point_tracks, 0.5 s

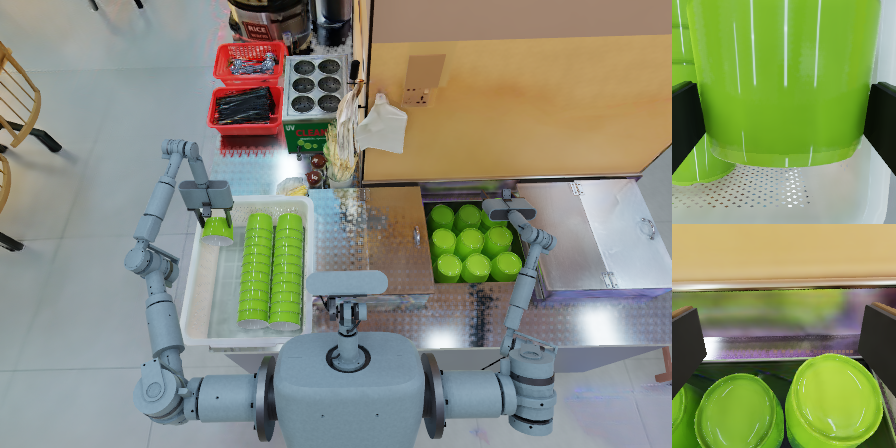R 601 -115 1515, 0 -48 88, 100 -2 -2, 87. L -417 -3 1397, 2 69 72, -100 1 2, 87. Camera 1427, -2 -48 -88
0: (507.0, 207.7, 1.410)
1: (481.0, 193.9, 1.516)
2: (509.6, 193.3, 1.514)
10: (207.7, 197.4, 1.311)
11: (201.0, 223.2, 1.398)
12: (231.5, 222.9, 1.397)

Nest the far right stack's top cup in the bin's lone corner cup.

0: (505.2, 214.1, 1.452)
1: (479.9, 200.4, 1.558)
2: (507.9, 199.8, 1.557)
10: (206.8, 197.3, 1.312)
11: (204.0, 223.1, 1.398)
12: (226.9, 222.8, 1.398)
